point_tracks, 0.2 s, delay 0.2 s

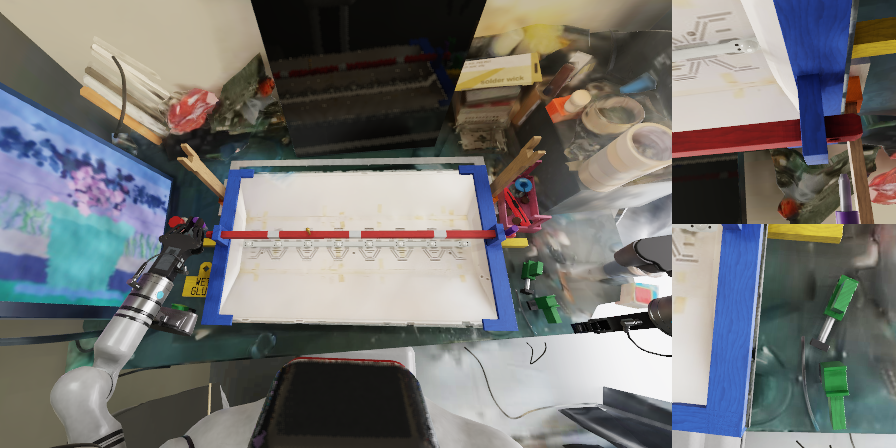R 486 196 529, 1 43 90, 100 -10 3, 36. L -313 -1 617, 20 -78 59, -98 -19 7, 13. Camera 750, -6 -35 -94
0: (655.3, 319.3, 0.421)
1: (576.8, 328.5, 0.528)
2: (605.0, 325.4, 0.530)
10: (164.4, 270.8, 0.546)
11: (188.0, 221.9, 0.618)
12: (202.1, 224.8, 0.616)

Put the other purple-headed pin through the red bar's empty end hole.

0: (651.8, 325.5, 0.422)
1: (578.4, 334.1, 0.530)
2: (606.9, 328.3, 0.530)
10: (164.6, 271.0, 0.546)
11: (190.9, 222.7, 0.618)
12: (199.3, 224.4, 0.617)
